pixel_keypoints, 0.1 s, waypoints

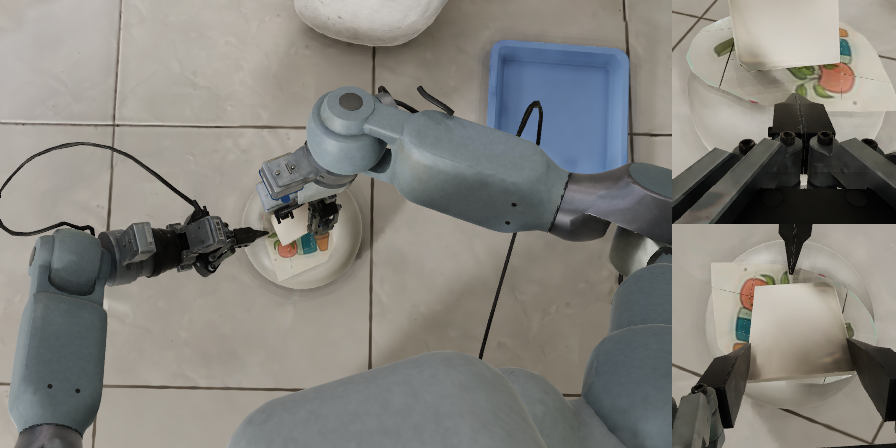R -50 -21 1331, -21 28 94, -42 -89 17, 63. L -107 15 1379, 82 -13 56, 29 94 -19, 0. Camera 1440, 0 -19 -98

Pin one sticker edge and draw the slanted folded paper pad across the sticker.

R482438500471498503460459498 L355534502430526502425504503
